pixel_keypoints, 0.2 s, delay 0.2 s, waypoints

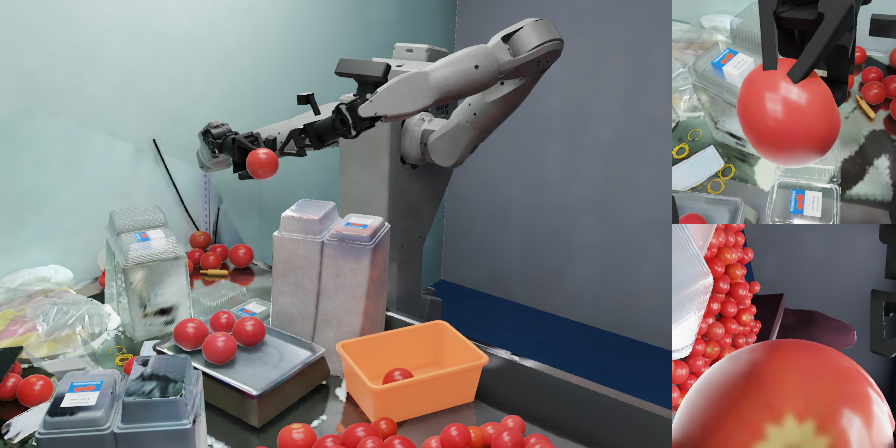R -187 -151 1679, 64 41 -65, 2 -86 -51, 70. L -104 -187 1615, -78 29 56, 49 -27 83, 89. Base. Head 0 54. Camera 913, 0 -94 -34

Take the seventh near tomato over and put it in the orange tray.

R401385499427431498426388501 L495358500470380502444391498 B500500500
